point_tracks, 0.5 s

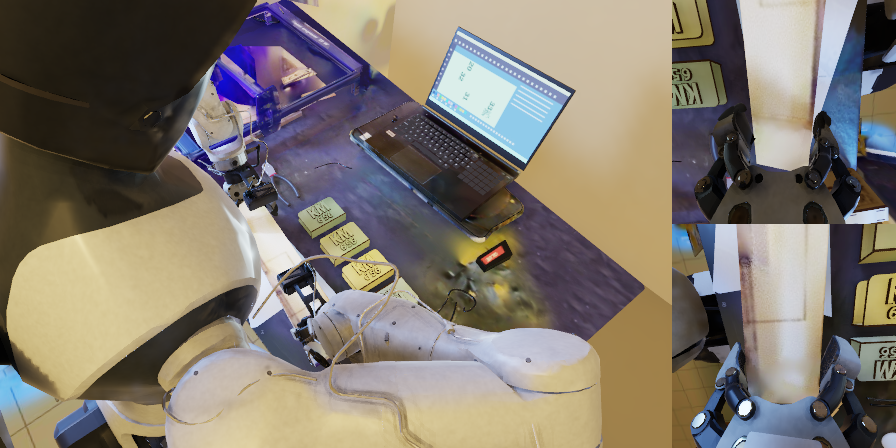R -40 199 925, -27 16 95, 85 -43 31, 105. L -192 -7 1067, 26 85 46, -85 43 -30, 85. Camera 915, 0 -59 -81
0: (331.7, 323.2, 0.811)
1: (290.0, 335.4, 0.905)
2: (342.4, 305.5, 0.944)
10: (237.0, 176.1, 1.011)
11: (235.2, 230.8, 1.051)
12: (275.1, 211.9, 1.083)

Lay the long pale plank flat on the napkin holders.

0: (360.0, 308.1, 0.815)
1: (318.3, 320.8, 0.911)
2: (363.2, 294.0, 0.947)
10: (256.3, 166.9, 1.013)
11: (257.3, 220.7, 1.054)
12: (290.7, 204.2, 1.082)
